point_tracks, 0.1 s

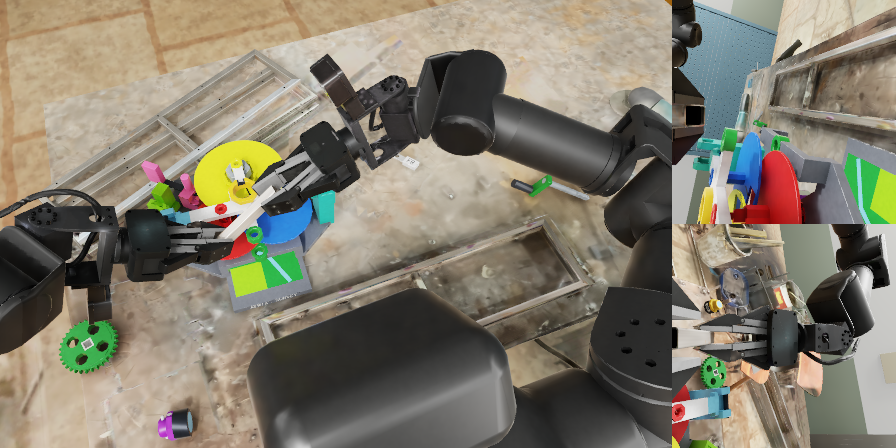R -90 -38 669, -84 55 2, -42 -67 62, 29. L -162 25 687, 84 -2 55, -42 -67 62, 15. Camera 877, 0 -52 -86
0: (344.0, 147.4, 0.666)
1: (275.9, 208.1, 0.654)
2: (263.6, 184.9, 0.684)
10: (126.5, 245.6, 0.621)
11: (215.5, 233.3, 0.698)
12: (222.5, 250.9, 0.676)

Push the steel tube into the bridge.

0: (349.2, 144.1, 0.666)
1: (281.4, 205.1, 0.653)
2: (268.6, 181.7, 0.684)
10: (126.5, 245.6, 0.621)
11: (217.0, 237.0, 0.693)
12: (220.9, 246.9, 0.680)
